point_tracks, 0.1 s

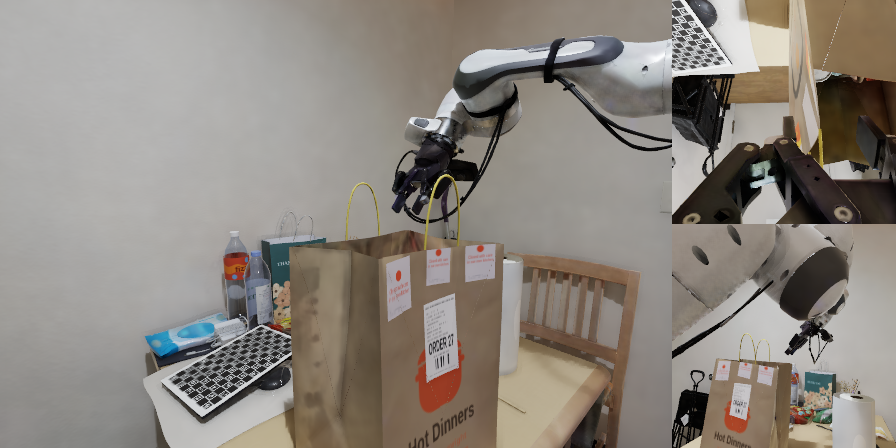R 149 -34 689, -50 82 -27, 60 10 -79, 50. Camera 499, -2 -99 -15
0: (430.0, 164.1, 0.722)
1: (394.1, 207.1, 0.717)
2: (419.7, 209.0, 0.662)

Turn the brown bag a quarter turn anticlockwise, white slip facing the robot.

0: (433.7, 158.0, 0.732)
1: (398.0, 200.0, 0.726)
2: (423.7, 201.4, 0.671)
